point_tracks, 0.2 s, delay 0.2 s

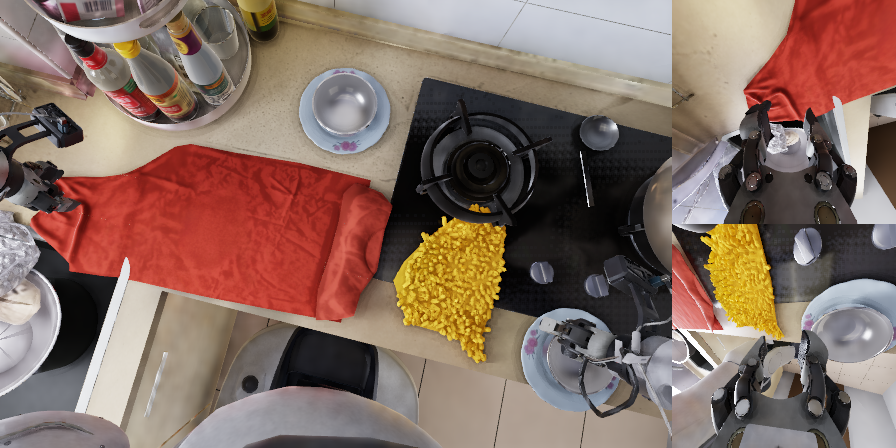R 341 163 668, -28 -7 96, 86 42 28, 45. L -455 -48 716, 5 12 99, 76 64 -12, 43. Camera 807, 0 -16 -99
0: (628.7, 357.9, 0.553)
1: (541.3, 322.3, 0.659)
2: (571.6, 337.1, 0.677)
10: (1.9, 178.5, 0.597)
11: (74.2, 206.9, 0.713)
12: (47.8, 182.8, 0.720)

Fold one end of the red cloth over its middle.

0: (607.3, 344.7, 0.560)
1: (525.5, 315.0, 0.669)
2: (558.6, 329.1, 0.684)
10: (-11.5, 175.8, 0.605)
11: (62.0, 205.2, 0.720)
12: (36.0, 181.2, 0.727)
